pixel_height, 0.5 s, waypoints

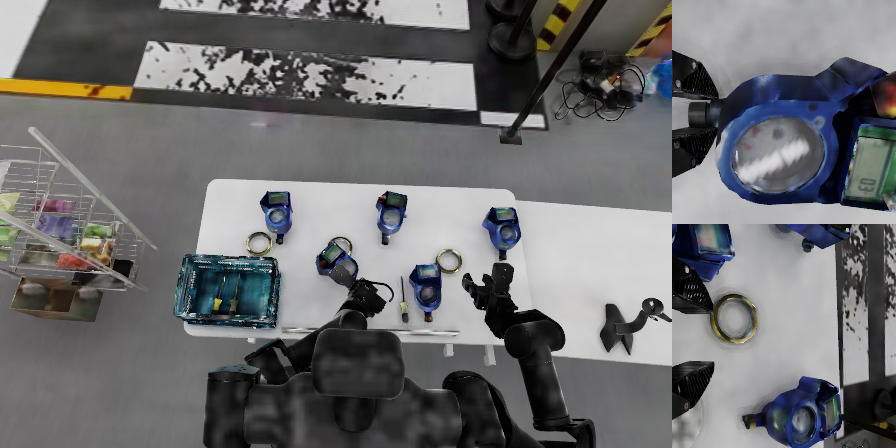R 467 1269 366, 4 75 66, 100 0 -7, 43. L 98 1406 369, -7 92 37, 64 -25 73, 25. Camera 1450, 2 92 40, 100 -2 0

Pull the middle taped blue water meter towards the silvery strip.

R476278180500500500501 L373307044500531500475
